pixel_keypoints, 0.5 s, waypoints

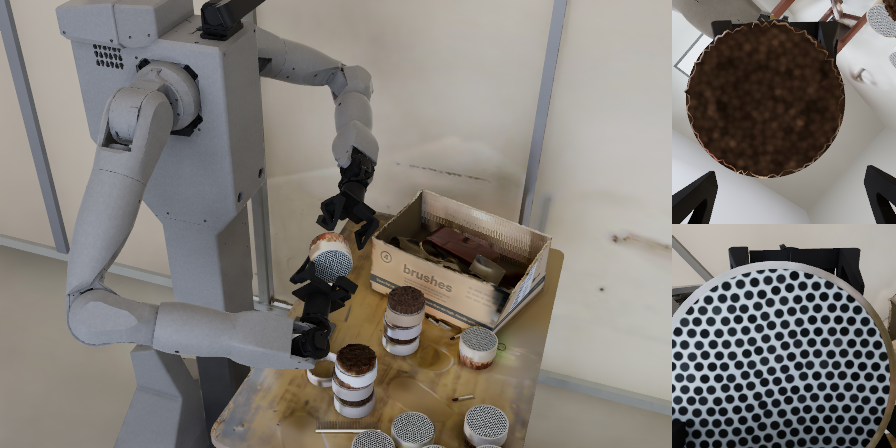R -26 100 1739, 14 -76 64, 72 52 46, 83. L 26 26 1761, -12 76 -64, 73 51 47, 89. Camera 1403, 0 -83 -56

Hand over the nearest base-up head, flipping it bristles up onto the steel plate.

R480630500474550502503580498 L511480487523557487486519485
